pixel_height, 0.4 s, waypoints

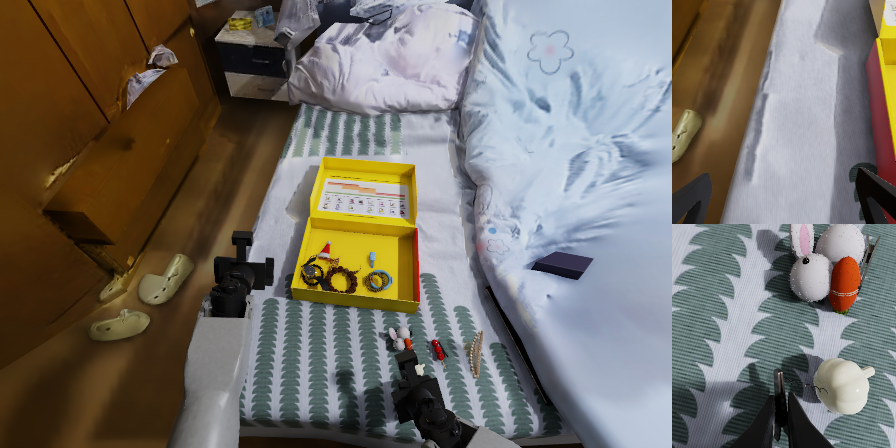R 155 848 176, -10 81 58, 96 -8 28, 8. L -226 720 430, -7 61 79, 99 11 1, 89. Base. Camera 876, -1 80 60, 100 1 0

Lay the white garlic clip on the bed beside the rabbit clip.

R405382024499500501517 L249261156
